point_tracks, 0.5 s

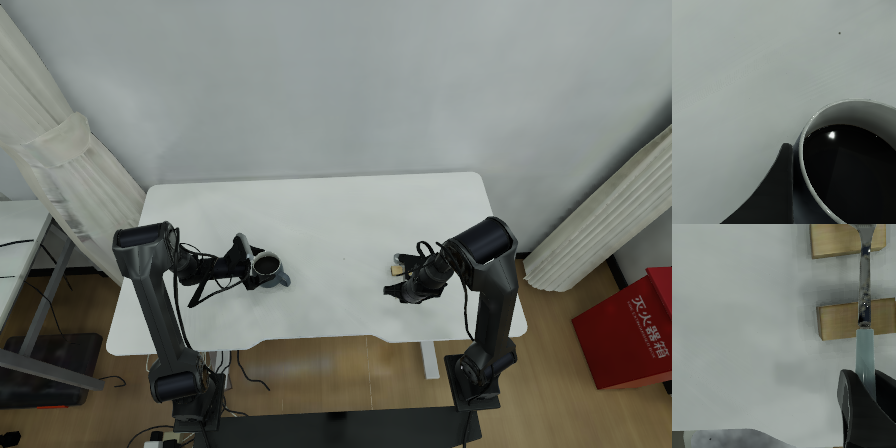R 193 199 1045, -5 33 94, 100 6 3, 10. L -204 117 1091, 75 0 66, 43 76 -49, 84. Camera 1079, -1 -52 -85
0: (416.5, 288.4, 0.932)
1: (400.3, 295.3, 1.045)
2: (411.2, 295.9, 1.046)
10: (226.4, 267.3, 1.012)
11: (271.6, 279.3, 1.066)
12: (259.7, 250.2, 1.117)

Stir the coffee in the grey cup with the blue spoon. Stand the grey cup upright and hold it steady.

0: (410.1, 278.6, 0.908)
1: (390.7, 286.2, 1.018)
2: (397.6, 288.7, 1.019)
10: (248.4, 242.3, 1.012)
11: (293.1, 252.5, 1.061)
12: (283.3, 226.7, 1.103)
